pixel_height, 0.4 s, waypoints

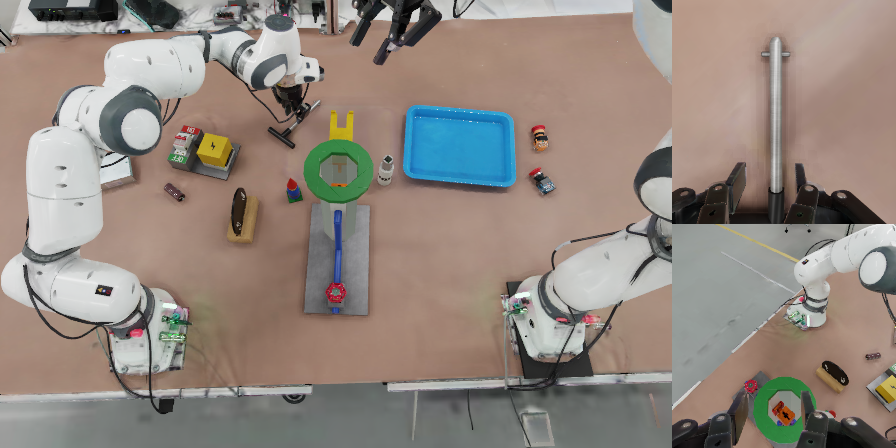R 41 478 472, -47 77 -43, -68 0 74, 44. L -150 1075 788, -1 100 -2, 78 0 -63, 41. Camera 1120, -2 93 37, 100 2 0

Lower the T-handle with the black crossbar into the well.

R369047643500500500501 L297120021502500499499
